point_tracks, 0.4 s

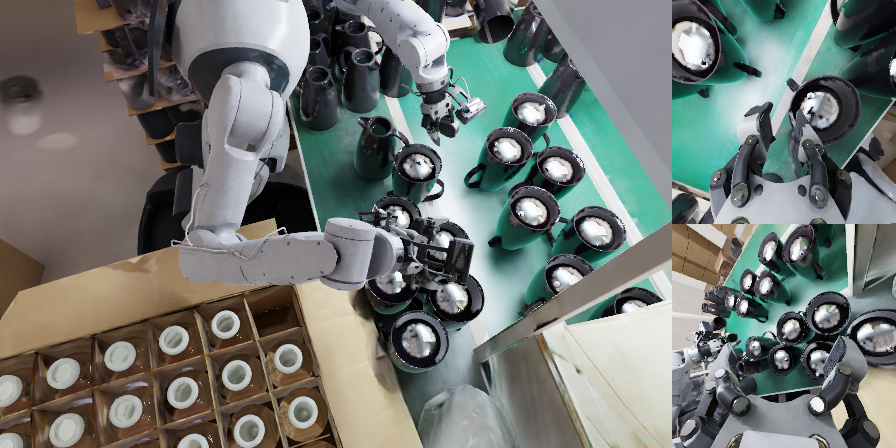R 201 52 823, 77 2 64, -15 98 15, 121. L 278 -225 1130, 32 73 60, -77 57 -29, 27. Camera 1147, 0 -45 -89
0: (398.9, 252.4, 0.745)
1: (448.1, 215.2, 0.812)
2: (434.1, 286.4, 0.833)
10: (433.5, 96.6, 1.058)
11: (435.8, 142.9, 1.123)
12: (448.2, 133.7, 1.136)

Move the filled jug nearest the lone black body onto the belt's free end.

0: (399.1, 252.1, 0.745)
1: (448.2, 214.9, 0.812)
2: (434.3, 286.1, 0.833)
10: (433.5, 101.6, 1.063)
11: (435.5, 147.3, 1.129)
12: (447.8, 138.3, 1.142)
